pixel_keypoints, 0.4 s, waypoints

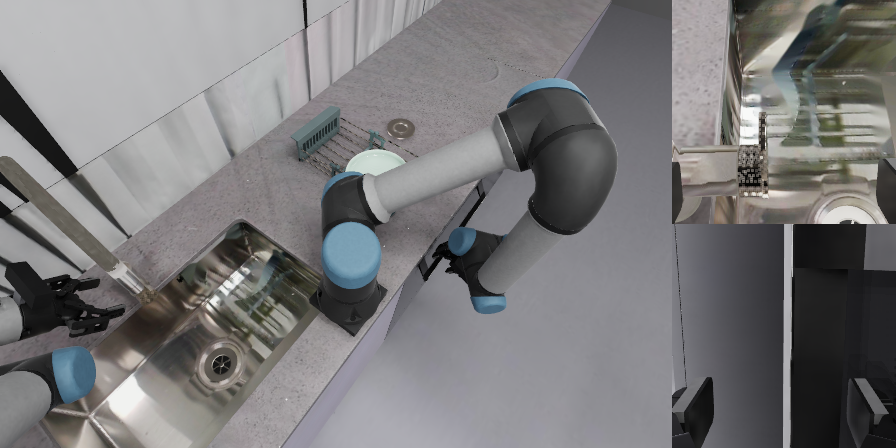R 355 129 1211, -39 23 89, -68 -72 -11, 60. L -453 143 724, 44 -6 90, 79 51 -35, 84. Camera 1077, 0 -56 -83

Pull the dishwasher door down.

R631552506615573506597545505 L204631500290631498259584501
